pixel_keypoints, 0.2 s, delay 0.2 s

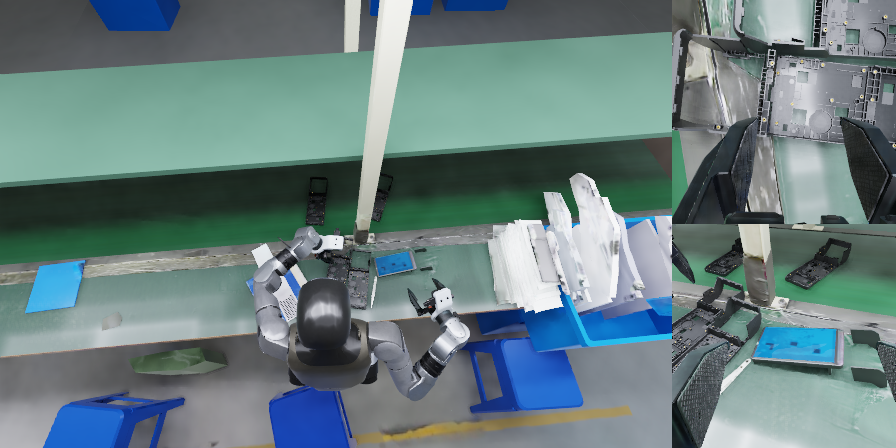R 267 194 966, -36 -65 67, 93 -32 20, 82. L -7 115 1122, 50 44 75, -8 88 -46, 46. Camera 1131, -1 -47 -88

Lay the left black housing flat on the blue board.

L484519515499550518502530512
